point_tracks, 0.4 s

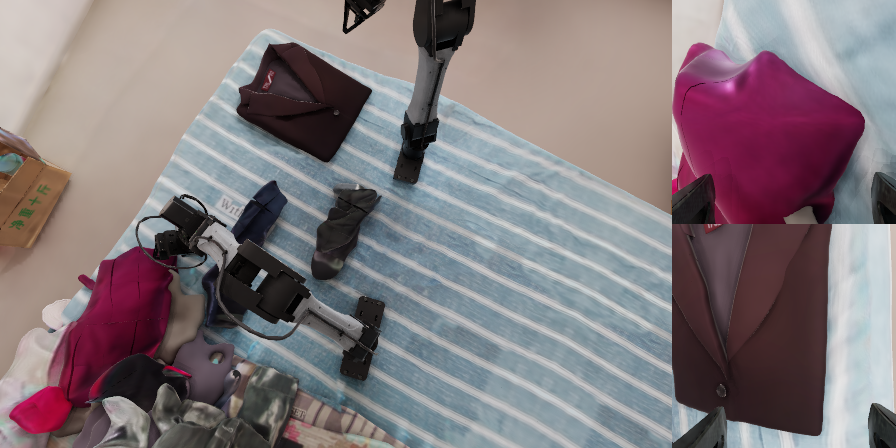R 45 -536 837, -49 35 80, 46 -67 58, 69. L -445 79 847, -75 39 53, 56 -2 83, 75. Camera 1073, 0 -21 -98
0: (379.6, -20.5, 0.741)
1: (345.3, 28.5, 0.811)
2: (359.7, 18.5, 0.863)
10: (194.1, 236.7, 0.784)
11: (187.9, 251.6, 0.886)
12: (152.6, 255.0, 0.807)

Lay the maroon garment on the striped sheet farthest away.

0: (379.6, -20.6, 0.741)
1: (345.2, 28.5, 0.811)
2: (359.8, 18.5, 0.863)
10: (195.4, 239.0, 0.792)
11: (189.2, 254.2, 0.894)
12: (154.6, 257.8, 0.816)
